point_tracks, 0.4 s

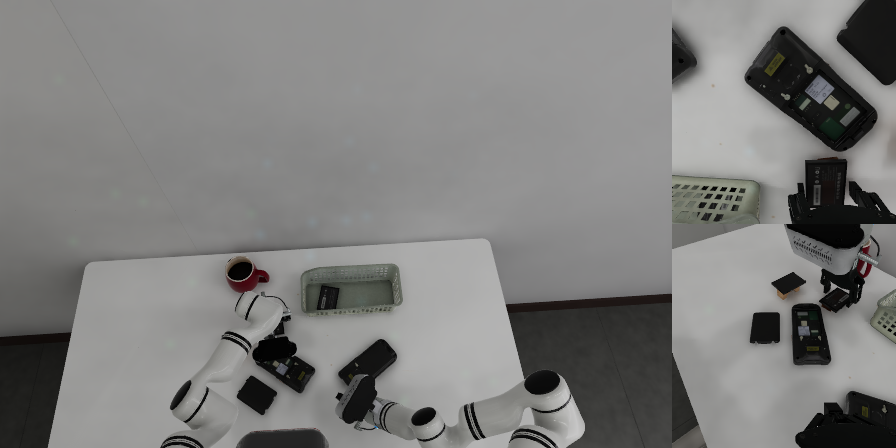R 12 412 1126, -49 12 86, 53 -74 41, 0. L -171 260 1277, -4 26 96, -98 16 -8, 60. Camera 1275, 0 -49 -87
0: (368.8, 408.3, 1.023)
1: (338.9, 401.4, 1.122)
2: (343.3, 393.9, 1.130)
10: (268.1, 317.3, 1.161)
11: (257.6, 323.1, 1.274)
12: (287.3, 318.0, 1.280)

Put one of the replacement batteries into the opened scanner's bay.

0: (368.8, 408.3, 1.023)
1: (338.9, 401.4, 1.122)
2: (343.4, 393.9, 1.130)
10: (268.6, 316.7, 1.162)
11: (261.7, 321.8, 1.276)
12: (284.7, 318.0, 1.280)
